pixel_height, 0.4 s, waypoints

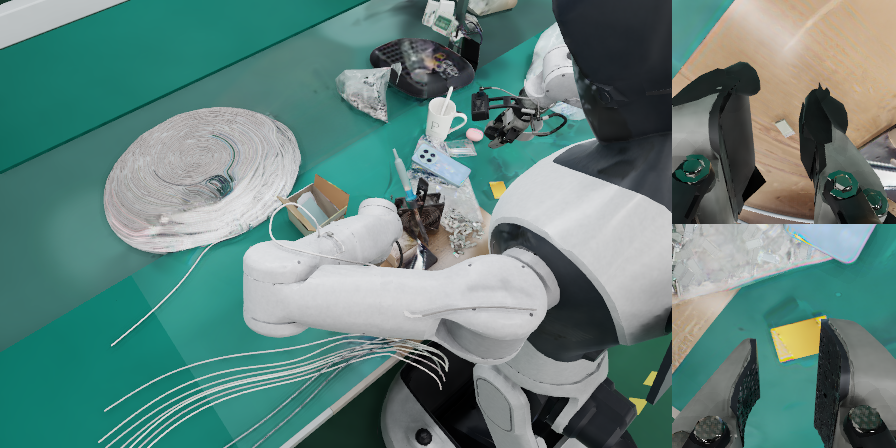R 391 901 853, -36 93 7, 15 -2 99, 23. L 62 1032 530, -6 100 6, 15 -5 99, 16. Camera 1106, 0 83 56, 100 0 0

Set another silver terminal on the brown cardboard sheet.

R484176212500461472499 L327282070504561510501
